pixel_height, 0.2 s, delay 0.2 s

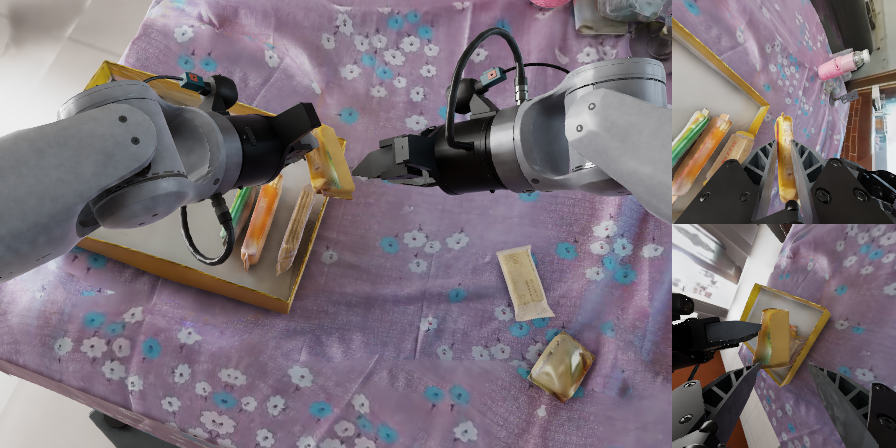R 74 695 347, -69 70 16, 72 66 22, 54. L 5 706 377, 56 72 42, 72 -67 18, 14. Camera 859, 4 92 39, 100 -4 0

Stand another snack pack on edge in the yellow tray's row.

R436202151509504483501 L289151150500511517496
